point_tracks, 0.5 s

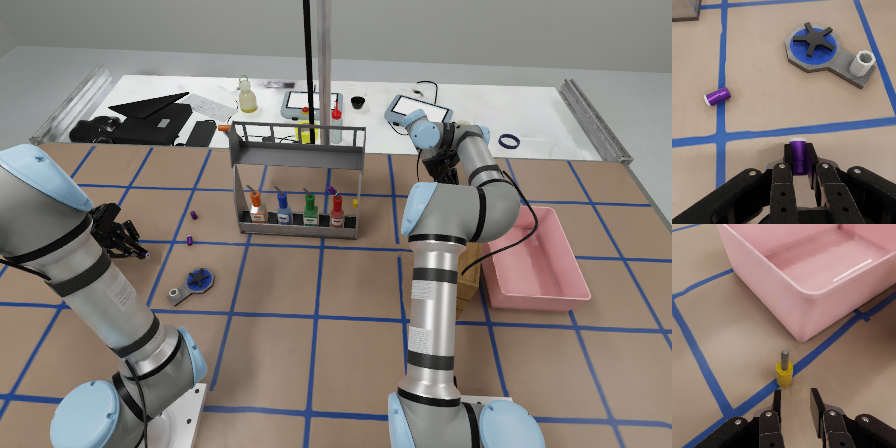R 406 -86 1224, 51 81 30, -63 59 -51, 29. L -577 87 1052, 56 57 60, -13 77 -62, 16. Camera 949, 1 -63 -78
0: (439.3, 169.4, 1.188)
1: (457.3, 195.2, 1.236)
2: (450.8, 203.0, 1.211)
10: (102.7, 230.6, 0.981)
11: (138.3, 258.5, 1.041)
12: (144.0, 248.5, 1.064)

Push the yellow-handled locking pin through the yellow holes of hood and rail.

0: (441.5, 171.1, 1.197)
1: (460.6, 196.3, 1.242)
2: (454.1, 204.1, 1.218)
10: (102.8, 230.6, 0.981)
11: (139.6, 256.3, 1.046)
12: (142.8, 250.7, 1.059)
